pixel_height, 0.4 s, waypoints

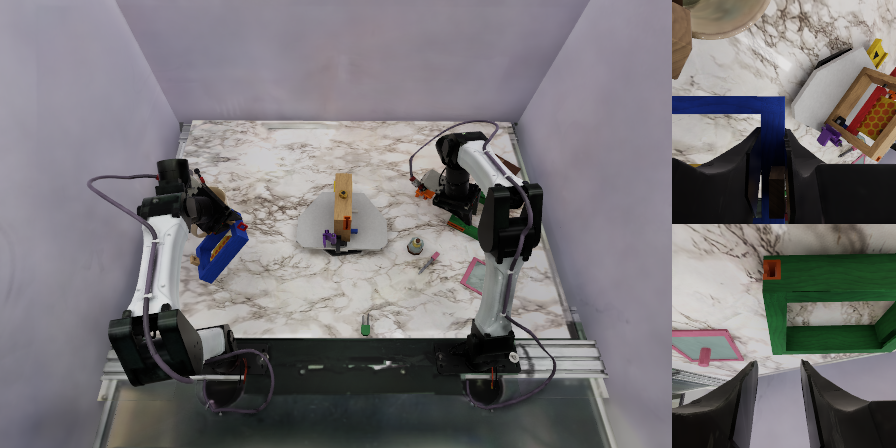R 372 878 528, 23 96 -14, 53 -1 85, 35. L -243 775 456, 20 81 55, 66 -52 54, 16. Camera 951, 1 87 50, 100 -1 0

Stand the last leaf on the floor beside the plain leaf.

R468216074500500500501 L277169241464474444484
